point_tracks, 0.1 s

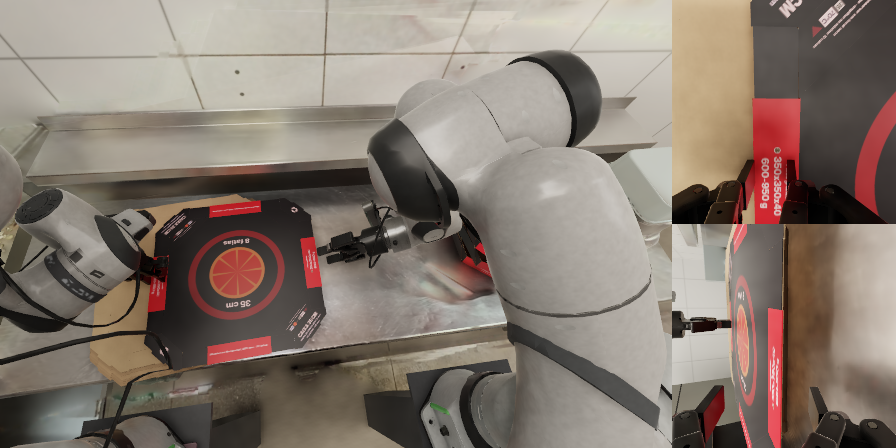R -31 85 827, -94 30 18, 29 40 87, 71. L -453 135 774, -1 47 88, 98 -15 10, 30. Camera 833, 7 -47 -88
0: (367.3, 243.1, 0.805)
1: (318.5, 250.4, 0.788)
2: (329.6, 260.9, 0.866)
10: (126.7, 260.7, 0.668)
11: (165.1, 276.3, 0.776)
12: (144.4, 279.7, 0.771)

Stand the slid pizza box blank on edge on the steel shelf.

0: (357.9, 247.3, 0.812)
1: (309.4, 252.2, 0.783)
2: (318.2, 263.5, 0.863)
10: (126.7, 260.8, 0.668)
11: (165.2, 276.4, 0.776)
12: (144.5, 279.7, 0.771)
